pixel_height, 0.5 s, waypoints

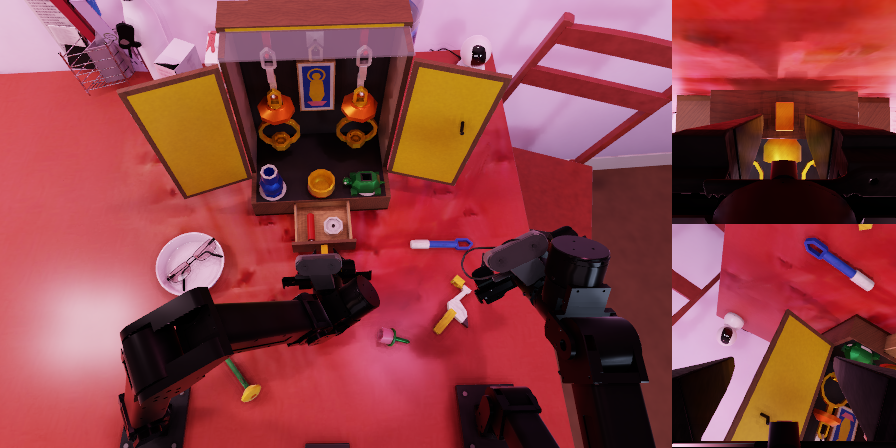R 297 634 259, -1 65 76, -85 39 -35, 81. L -5 820 316, -6 48 87, -100 1 -8, 36. Camera 861, 2 90 43, 100 -2 0

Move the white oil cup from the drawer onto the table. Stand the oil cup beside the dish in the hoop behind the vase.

R510247227500500500499 L326270055497502500499
